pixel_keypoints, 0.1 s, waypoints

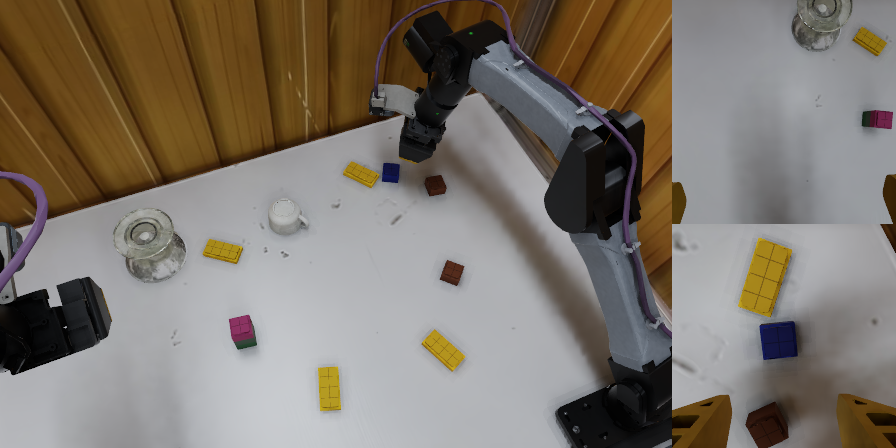R 128 -147 907, -29 41 86, 20 -85 48, 51. L -301 104 507, -18 10 98, 93 -31 20, 93. Camera 803, 0 -52 -85

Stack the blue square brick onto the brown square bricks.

R592335543562419535564377534
